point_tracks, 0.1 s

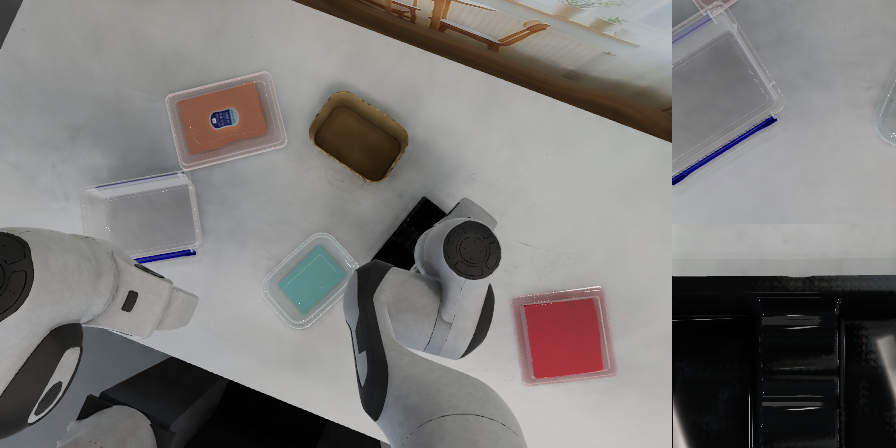R 161 56 901, 1 9 100, 63 -77 6, 58. L -260 70 671, 0 10 99, 93 38 -4, 78. Camera 973, 0 -9 -100
0: (444.9, 254.7, 0.782)
1: (416.8, 274.7, 0.899)
2: (445.1, 239.2, 0.904)
10: (86.7, 279.1, 0.552)
11: (166.1, 294.0, 0.669)
12: (95.6, 264.5, 0.673)

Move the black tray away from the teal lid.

0: (440.5, 254.7, 0.817)
1: (413.6, 274.5, 0.934)
2: (441.6, 239.6, 0.939)
